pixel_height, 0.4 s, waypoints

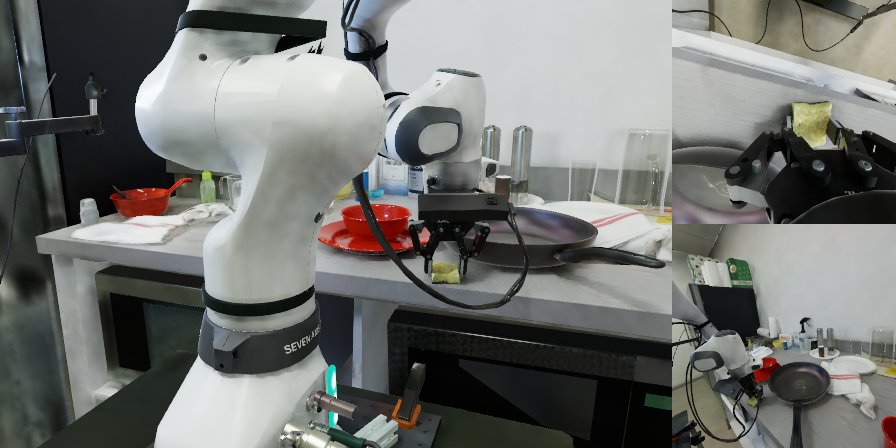R 189 313 854, 2 98 18, -99 0 11, 45. Camera 328, 0 25 97, 100 1 0

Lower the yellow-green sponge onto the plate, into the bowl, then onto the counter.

R445268018501500500460
